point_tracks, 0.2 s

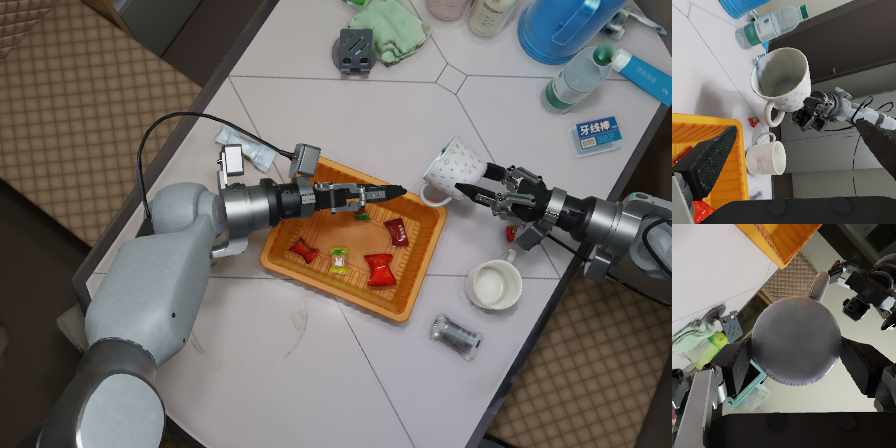R 193 -73 966, -91 -36 21, -37 49 -79, 73. L 82 -49 931, 95 -11 28, 29 7 -95, 100. Camera 1110, 2 -13 -99
0: (543.0, 203.7, 0.941)
1: (471.3, 162.5, 1.002)
2: (457.9, 188.9, 0.929)
10: (312.8, 198.6, 0.896)
11: (409.6, 191.2, 0.873)
12: (378.1, 189.2, 0.988)

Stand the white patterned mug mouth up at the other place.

0: (543.2, 203.2, 0.944)
1: (469.6, 163.5, 0.996)
2: (458.8, 191.2, 0.934)
10: (315.4, 198.2, 0.903)
11: (410.8, 184.7, 0.875)
12: (381.2, 184.6, 0.991)
